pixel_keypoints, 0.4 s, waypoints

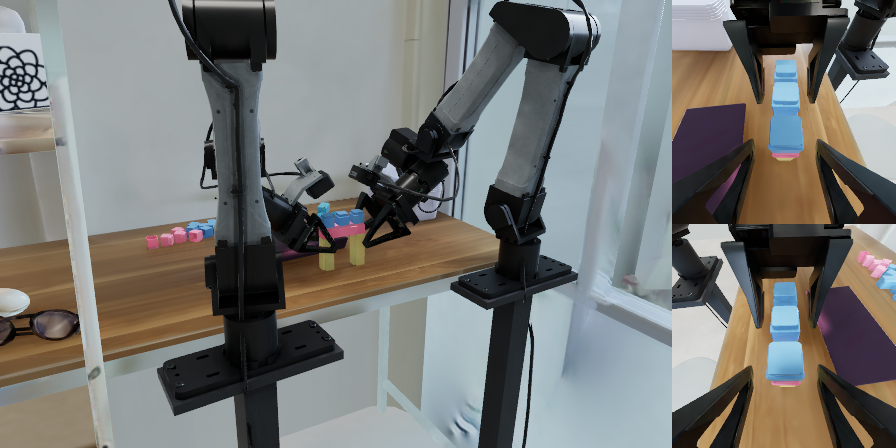R 45 18 914, -73 66 -14, -41 -27 87, 66. L -23 27 889, 75 45 48, 40 28 -87, 66. Camera 370, 0 -95 -32

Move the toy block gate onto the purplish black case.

R573449500530520523521510478 L430476500491528524483518477
